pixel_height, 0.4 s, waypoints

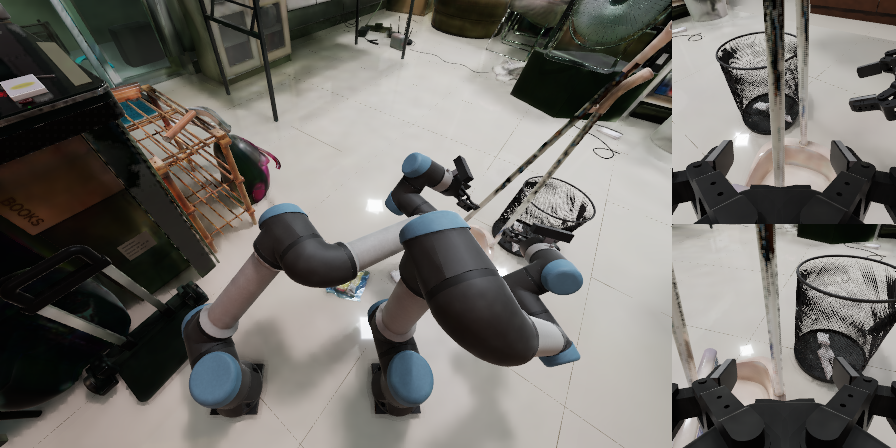R 637 675 500, 34 48 81, 93 -2 -38, 85. L 482 622 620, 85 52 6, 2 7 -100, 85. Camera 980, 1 78 62, 100 -2 0

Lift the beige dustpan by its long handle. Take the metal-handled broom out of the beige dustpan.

R510225254532499487470 L482203320500499497470
